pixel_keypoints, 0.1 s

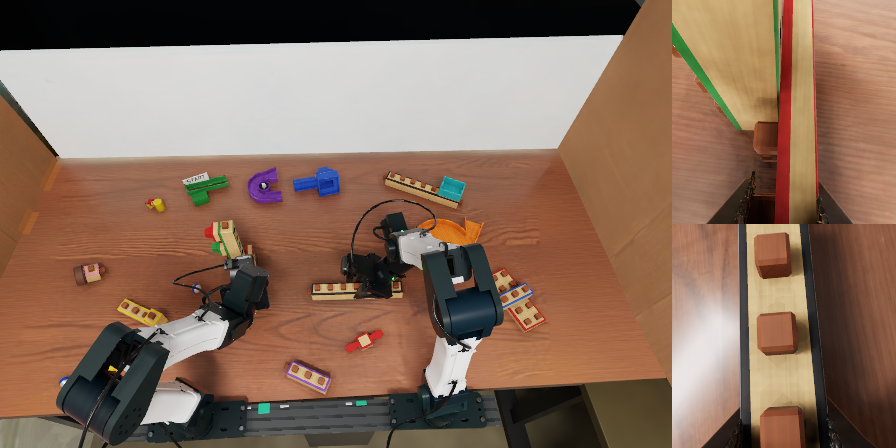R 56 164 1010, -56 51 65, 0 -79 62, 32. L -215 152 1000, -10 -20 97, 99 -13 8, 27. Camera 964, 0 -56 -83

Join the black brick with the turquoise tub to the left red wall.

R540547514509586517507576497 L408621500418591499409593501
